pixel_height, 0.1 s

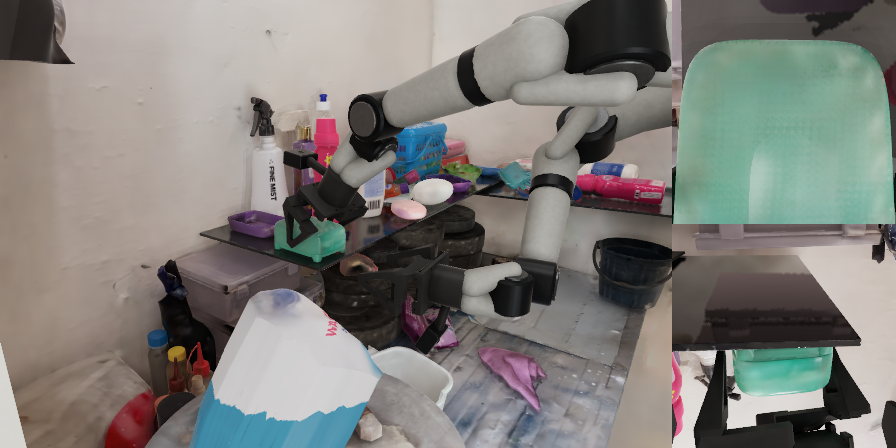R 67 291 674, -84 0 54, -54 0 -84, 89. L -40 258 750, -41 83 37, 67 0 74, 88. Camera 574, 0 31 95, 100 0 0

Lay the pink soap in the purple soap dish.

R380270283500500500501 L311228325501500502502
